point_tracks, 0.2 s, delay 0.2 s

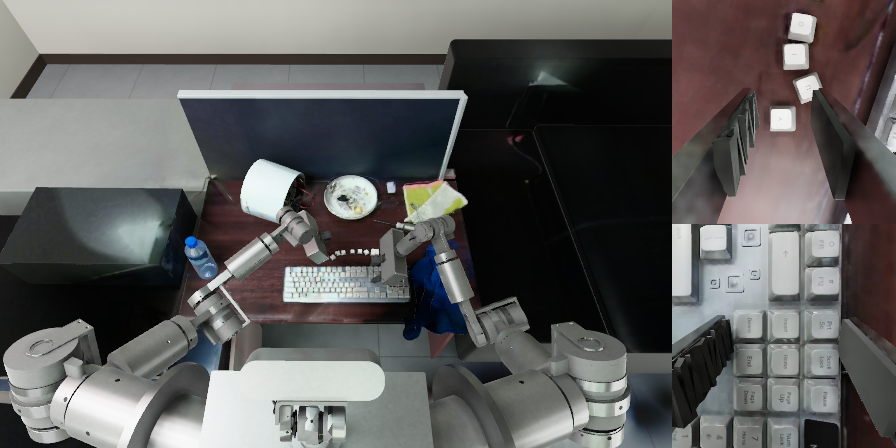R 133 167 1383, -40 49 77, 1 -84 54, 55. L -35 91 1425, 38 39 84, 32 79 -51, 28. Camera 1289, 0 -54 -84
0: (392.0, 257.5, 1.290)
1: (374.8, 282.2, 1.363)
2: (373.9, 262.5, 1.404)
10: (311.7, 237.4, 1.324)
11: (328.4, 255.0, 1.412)
12: (324.3, 243.9, 1.437)

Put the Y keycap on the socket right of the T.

0: (392.0, 257.6, 1.291)
1: (374.7, 281.6, 1.364)
2: (374.0, 263.2, 1.402)
10: (311.7, 238.2, 1.330)
11: (328.3, 255.6, 1.419)
12: (324.3, 244.7, 1.443)
